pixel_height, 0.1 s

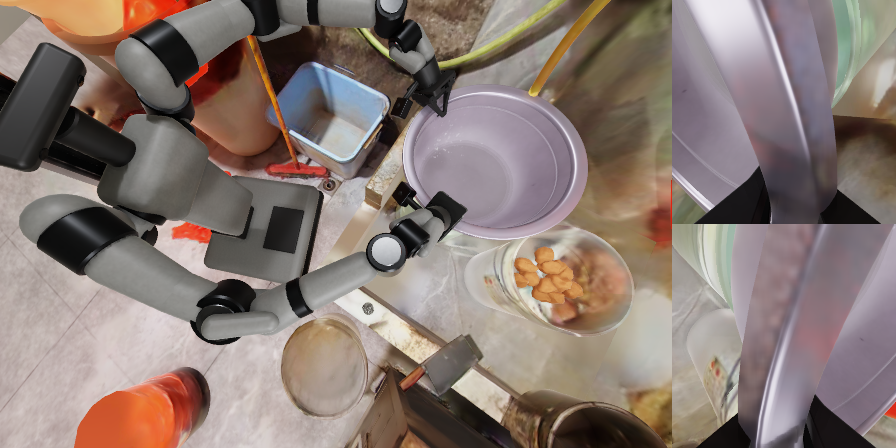R 200 539 144, 55 77 31, 51 -61 61, 17. L 212 538 424, 51 78 -36, -43 59 68, 15. Camera 1063, -12 97 23, 99 12 0

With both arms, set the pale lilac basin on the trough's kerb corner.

R449213532500499498483 L441109533501500498485
